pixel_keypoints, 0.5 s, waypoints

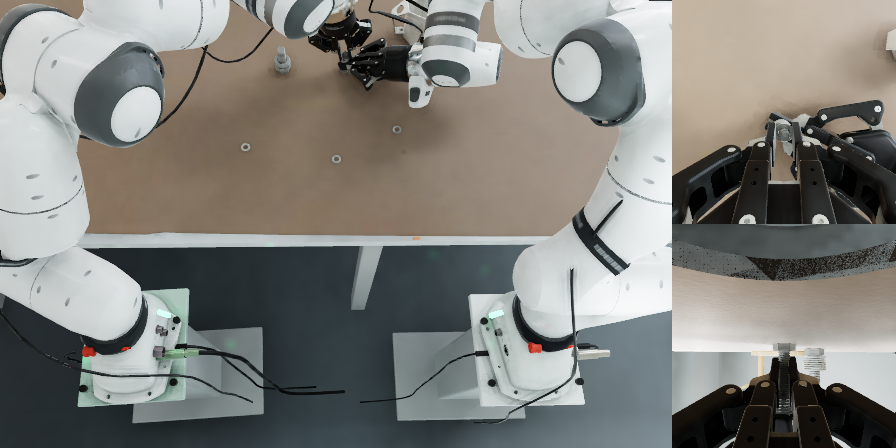R 20 -361 1182, -86 -16 49, -36 87 -35, 10. L 19 -374 1146, 15 23 96, 98 -12 -12, 18. Camera 985, 2 -37 -93

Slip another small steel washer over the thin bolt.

R557264503511260503508270505 L501194498520241498497246500
